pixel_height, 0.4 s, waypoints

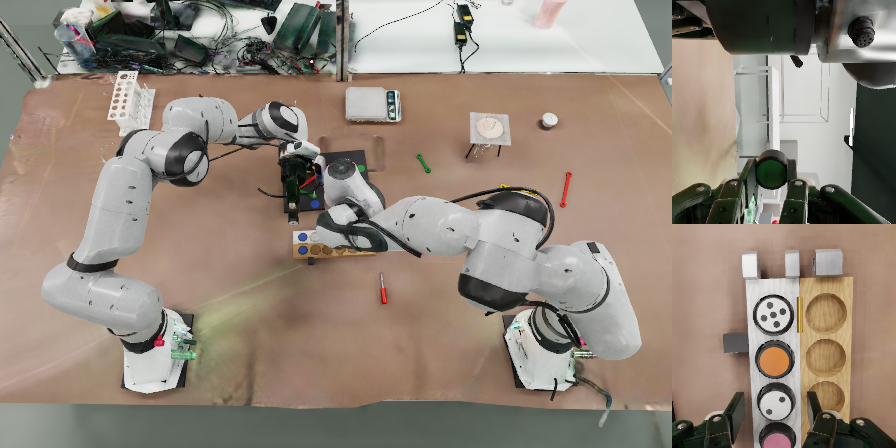R 8 1256 605, 1 100 0, 4 0 -100, 56. L -122 1114 590, 3 1 -100, 0 -100 -1, 29. Camera 1286, 0 89 45, 100 0 0

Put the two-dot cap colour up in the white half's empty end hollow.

R340234029500500501499 L293216173500500500471
